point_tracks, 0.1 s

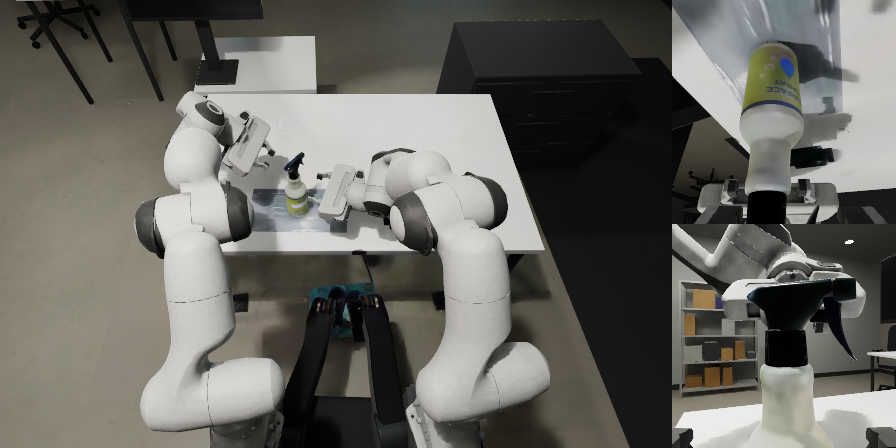R -62 -116 1238, -96 -23 15, 27 -80 54, 77. L -209 -201 1220, 76 50 41, 25 -81 52, 43. Camera 1122, 1 -56 -83
0: (353.3, 195.3, 1.219)
1: (311.3, 198.8, 1.211)
2: (320.6, 175.6, 1.264)
10: (234.2, 135.6, 1.171)
11: (271.5, 151.3, 1.236)
12: (264.5, 166.1, 1.203)

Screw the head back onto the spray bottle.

0: (352.9, 195.7, 1.221)
1: (310.9, 199.3, 1.213)
2: (320.3, 176.0, 1.266)
10: (234.1, 135.7, 1.171)
11: (271.4, 151.4, 1.236)
12: (264.6, 166.1, 1.203)
